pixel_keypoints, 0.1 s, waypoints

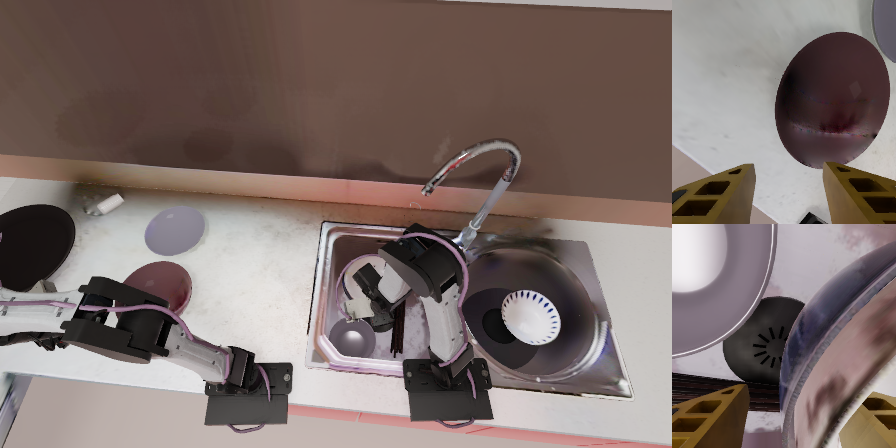R 121 250 1094, -2 34 94, -20 -92 33, 49. L -533 203 795, 9 16 98, 62 -78 7, 40. Camera 1145, -1 -54 -84

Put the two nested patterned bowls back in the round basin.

R546618502544645502538605503 L205649500262626500245655500
